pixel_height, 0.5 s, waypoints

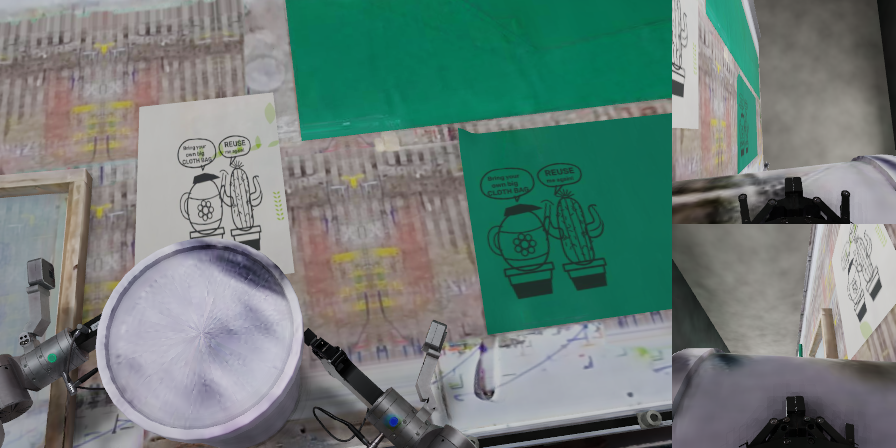R -40 904 242, -73 -2 68, -1 100 2, 0. L -263 895 308, 83 -3 56, -2 -100 -2, 0. Camera 1071, 0 90 43, 100 0 0

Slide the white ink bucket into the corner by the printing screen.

R297346169499493502500 L157295174499499500500
